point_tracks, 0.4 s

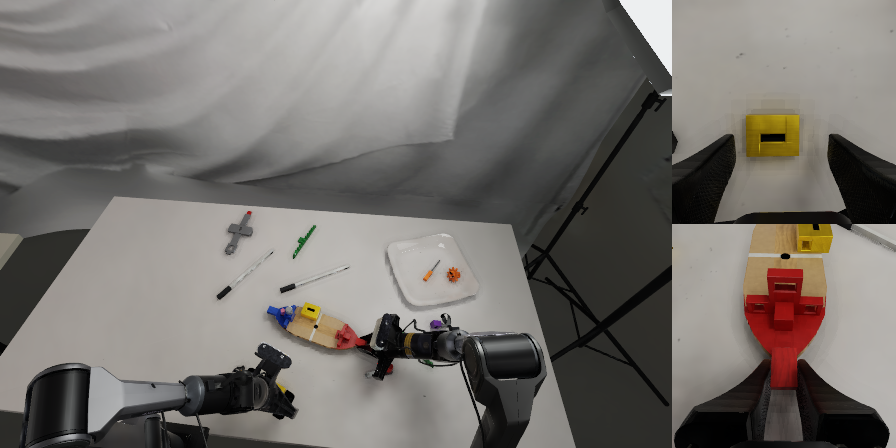R 71 307 906, -74 19 65, 34 -72 61, 18. L -144 386 815, 14 42 90, 87 38 -31, 70. Camera 919, 3 -64 -77
0: (404.4, 345.6, 0.828)
1: (361.6, 351.2, 0.894)
2: (366.0, 337.5, 0.917)
10: (255.8, 392.3, 0.707)
11: (289.8, 402.9, 0.800)
12: (257.7, 382.0, 0.829)

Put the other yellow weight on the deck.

0: (404.4, 345.7, 0.828)
1: (362.4, 348.7, 0.898)
2: (365.2, 340.0, 0.913)
10: (256.2, 393.3, 0.723)
11: (288.2, 404.2, 0.817)
12: (256.4, 383.7, 0.844)
